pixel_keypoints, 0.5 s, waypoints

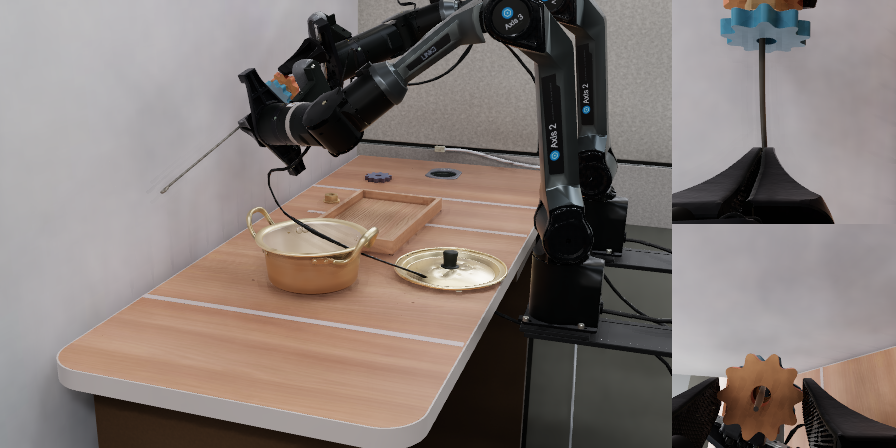R -72 -217 1388, -83 44 -35, 12 75 65, 55. L -128 -149 1311, -57 -11 81, 42 81 40, 3. Camera 484, 0 -95 -31

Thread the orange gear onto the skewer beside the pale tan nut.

R515253497450282507454311488 L457351500416357499411341501
